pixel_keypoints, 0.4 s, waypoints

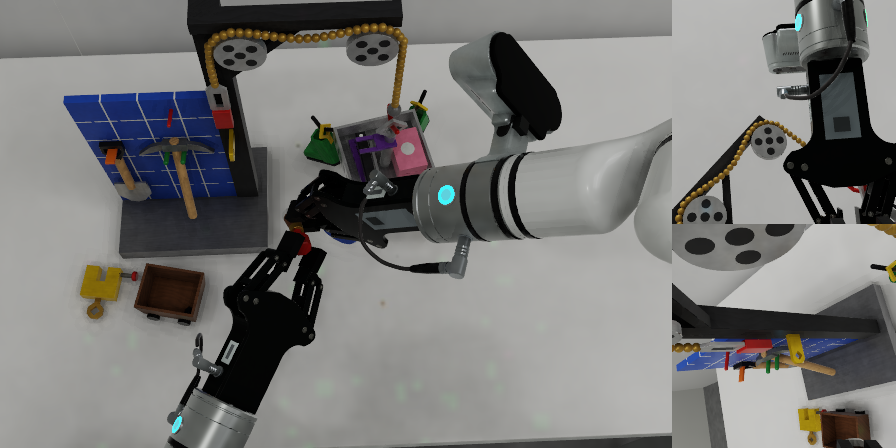R -26 -7 652, -72 7 69, 63 48 61, 11. L -30 25 632, 42 -88 24, 61 46 64, 22. Camera 794, 0 -40 -92

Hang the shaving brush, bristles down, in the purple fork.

R579468500462478505477495495 L402740500474552491457533510
